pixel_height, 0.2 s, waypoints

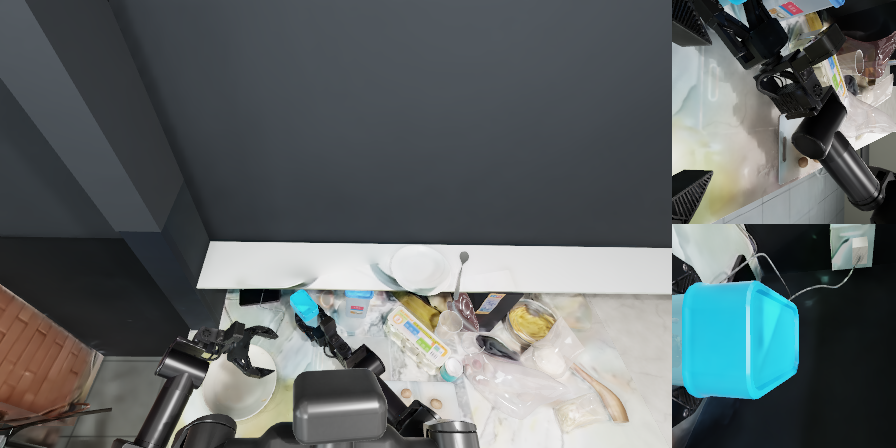R -95 1215 589, -61 24 75, 77 -2 63, 59. L -156 1110 382, 85 53 0, 0 0 -100, 103. Camera 1303, 2 76 65, 100 -3 0

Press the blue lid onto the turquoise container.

R302303084500514501459 L279355193
